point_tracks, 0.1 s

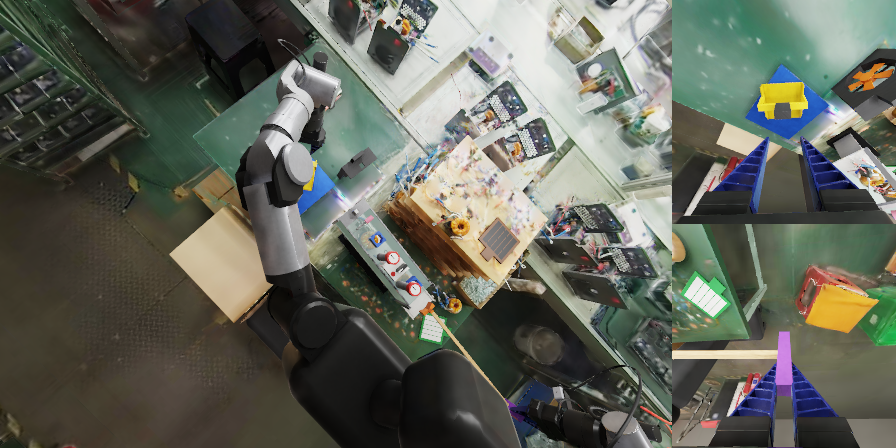R 581 608 865, -37 27 89, 63 78 3, 18. L -108 -244 888, -17 26 95, 98 18 13, 47. Camera 1058, 16 -10 -98
0: (555.9, 426.7, 0.758)
1: (511.6, 407.0, 0.865)
2: (518.7, 415.9, 0.866)
10: (305.9, 129.0, 0.774)
11: (313.6, 152.7, 0.892)
12: (293.6, 148.4, 0.883)

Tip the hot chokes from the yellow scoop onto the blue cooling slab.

0: (555.9, 426.8, 0.758)
1: (513.3, 409.1, 0.865)
2: (517.0, 413.8, 0.866)
10: (304.7, 128.9, 0.776)
11: (312.2, 152.6, 0.895)
12: (292.5, 148.5, 0.886)
